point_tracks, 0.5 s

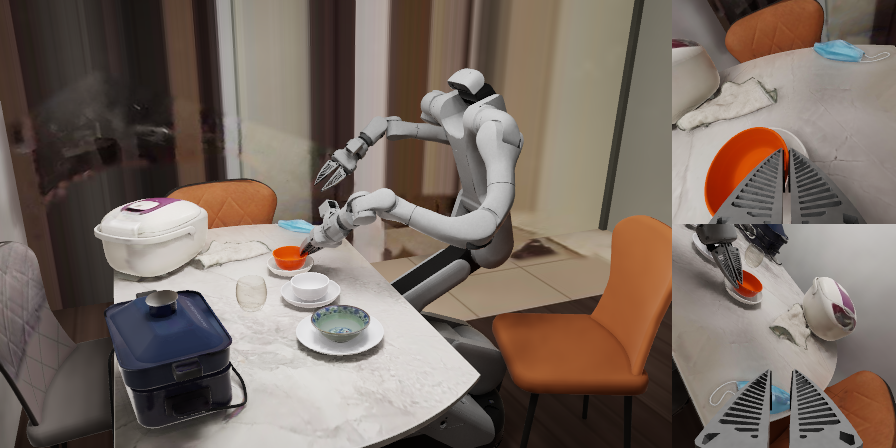R -57 -146 2267, -66 69 -30, -74 -66 10, 26. L -105 92 1974, -54 42 73, 83 10 55, 6. Camera 817, 0 -94 -34
0: (341.7, 164.0, 2.302)
1: (325.2, 189.1, 2.264)
2: (316.2, 181.1, 2.269)
10: (323.1, 237.5, 1.886)
11: (307.2, 252.4, 1.981)
12: (300.5, 251.9, 1.967)

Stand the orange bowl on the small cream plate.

0: (341.7, 164.0, 2.302)
1: (325.3, 189.2, 2.264)
2: (316.2, 181.0, 2.269)
10: (323.1, 240.2, 1.890)
11: (309.6, 255.0, 1.990)
12: (298.0, 254.0, 1.966)
